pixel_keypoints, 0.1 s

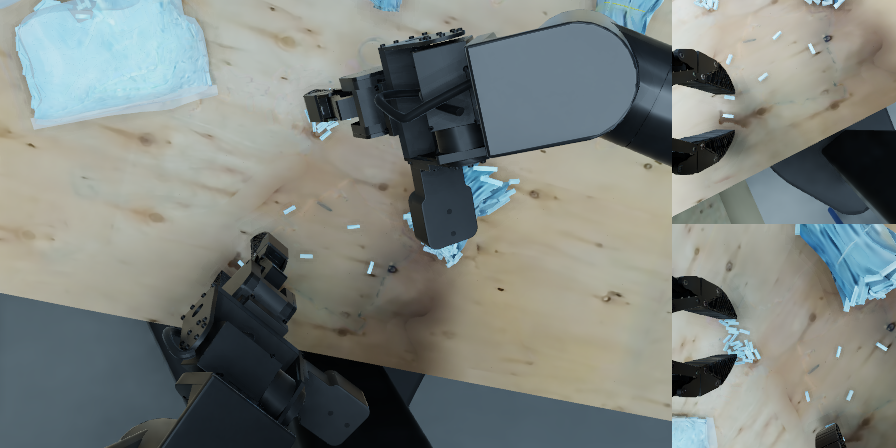R 7 -132 838, -33 -16 93, -91 31 -27, 43. L -95 44 856, -10 -29 95, -68 72 14, 44. Camera 850, 18 20 -96

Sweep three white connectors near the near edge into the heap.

R546315496528302496475325498 L410628504392592503429532504
